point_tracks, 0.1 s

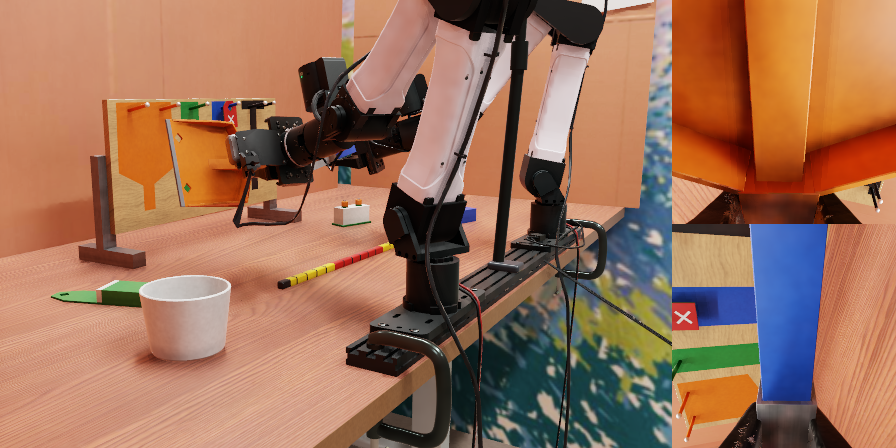R -10 -126 1273, -91 24 35, 30 95 13, 22. L -126 -94 1065, -69 18 70, -19 -98 7, 27. Camera 277, 0 -98 -19
0: (390.1, 139.4, 1.232)
1: (327.2, 146.4, 1.270)
2: (333.8, 167.8, 1.276)
10: (306.7, 144.0, 0.981)
11: (253.6, 149.8, 1.066)
12: (259.0, 178.5, 1.063)

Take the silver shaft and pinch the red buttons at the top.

0: (383.4, 129.0, 1.209)
1: (320.2, 138.6, 1.245)
2: (323.9, 148.1, 1.255)
10: (301.1, 143.9, 0.980)
11: (247.5, 159.1, 1.061)
12: (246.5, 170.8, 1.054)
